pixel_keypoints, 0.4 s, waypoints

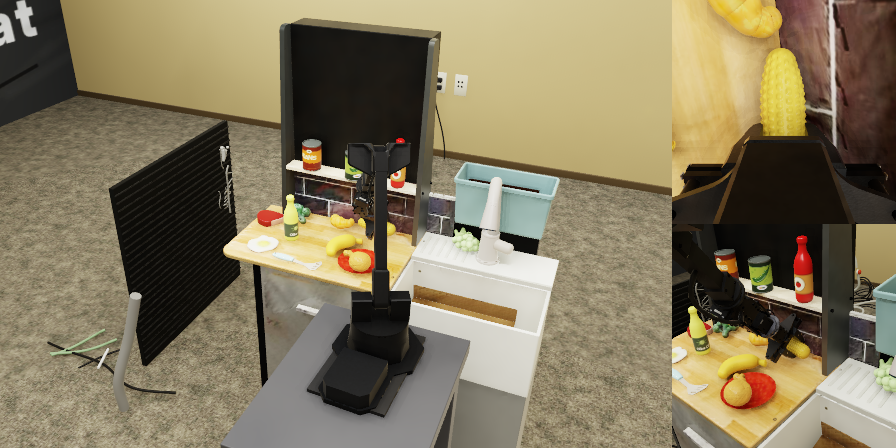R 105 3 1517, 25 37 90, 41 -88 25, 29. Camera 776, 0 -87 -49

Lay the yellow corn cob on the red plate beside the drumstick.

R525464454534505458539486456
